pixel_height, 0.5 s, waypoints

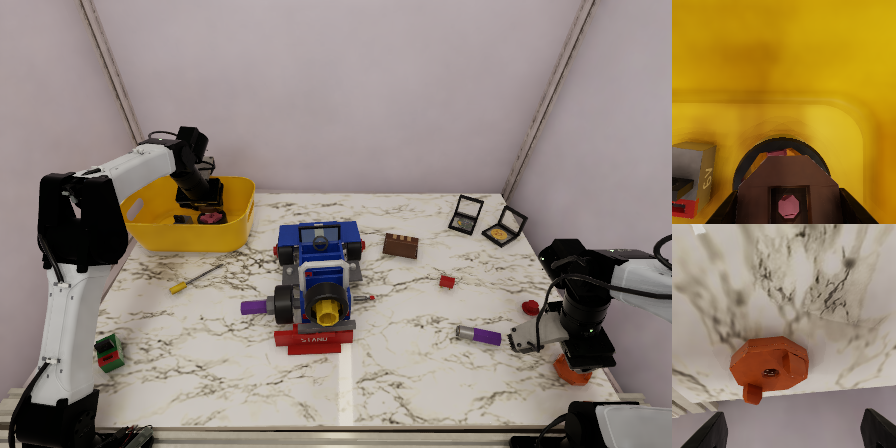R 454 585 326, 34 94 4, 6 -6 100, 76. L -340 552 722, 0 89 45, 100 -1 2, 58. Camera 647, 1 65 76, 100 -1 0

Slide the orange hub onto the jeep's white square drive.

R576355059494499499501 L210206091499499500460
